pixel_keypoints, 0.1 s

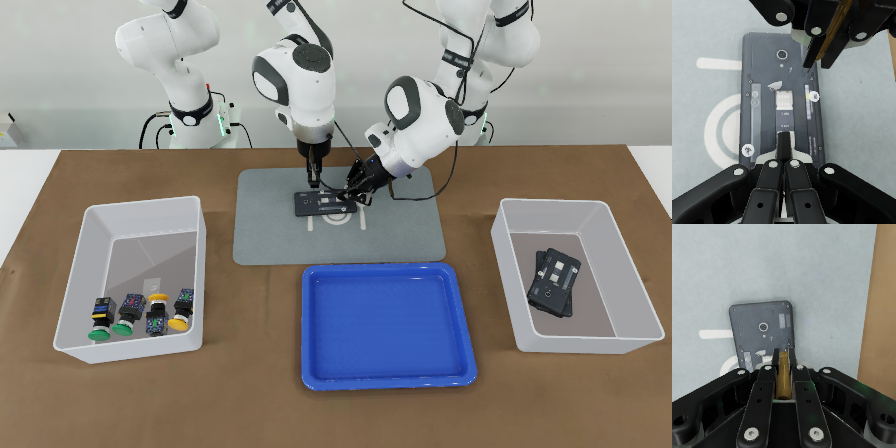R -52 -102 1050, -3 57 82, -2 -82 57, 11. L 18 -68 1067, -63 42 65, -7 -87 49, 0. Camera 853, 2 -58 -81

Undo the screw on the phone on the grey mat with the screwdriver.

R478386503479444505479434499 L540424503507455503507465503
